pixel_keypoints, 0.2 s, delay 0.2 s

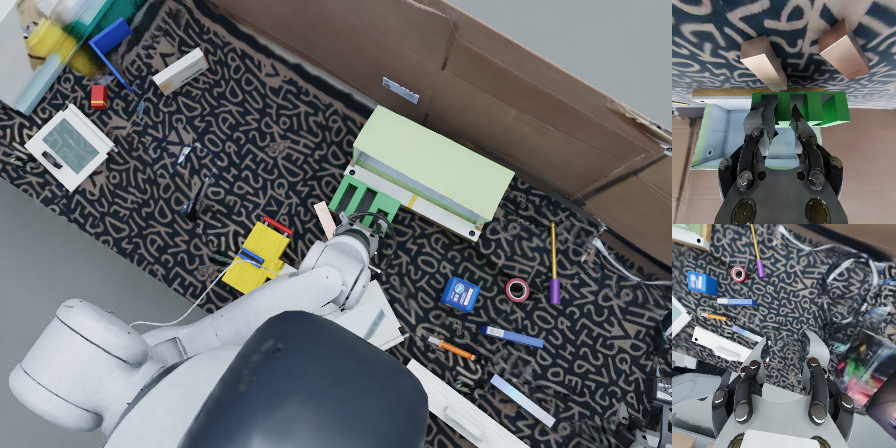R 467 293 1001, 12 -36 92, 98 21 -4, 41. L 60 -6 1217, 26 -35 90, -88 -46 8, 17. Camera 1272, 0 -17 -99

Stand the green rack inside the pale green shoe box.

R825858500781774500816786500 L522525503533486502541493503
